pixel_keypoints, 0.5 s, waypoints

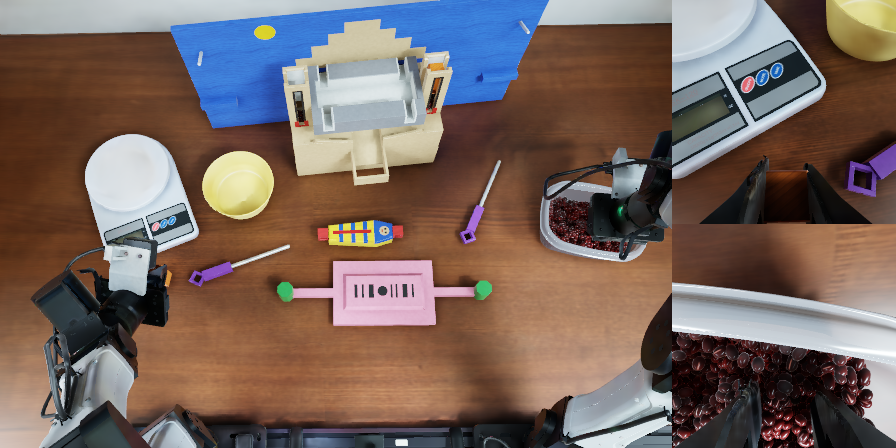R 431 5 906, 3 17 98, 100 9 -5, 25. L -283 74 877, 13 -46 88, 99 13 -8, 22. Camera 895, -1 -35 -94

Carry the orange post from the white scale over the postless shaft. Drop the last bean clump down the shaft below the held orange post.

R796486512748507510773509510 L271626440315555448303551445
